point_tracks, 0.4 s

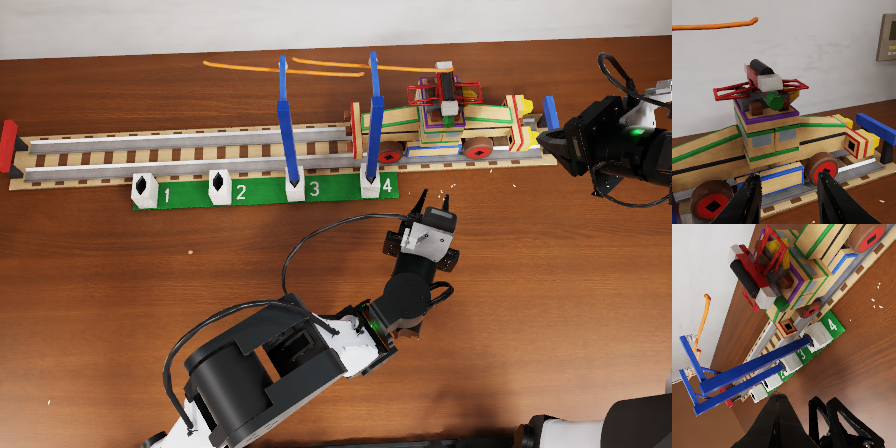R 267 -109 705, -50 -27 82, 43 75 50, 0. L 142 -33 805, 30 -90 32, 95 28 -12, 29. Camera 899, 0 -37 -93
0: (637.1, 153.3, 0.606)
1: (545.4, 131.4, 0.700)
2: (549.1, 144.5, 0.710)
10: (412.5, 278.3, 0.767)
11: (450.7, 205.7, 0.802)
12: (417.7, 196.5, 0.808)

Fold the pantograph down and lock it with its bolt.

0: (639.4, 150.7, 0.603)
1: (547.2, 127.9, 0.696)
2: (550.9, 141.0, 0.706)
10: (412.6, 275.5, 0.768)
11: (449.8, 202.6, 0.802)
12: (417.4, 193.7, 0.808)
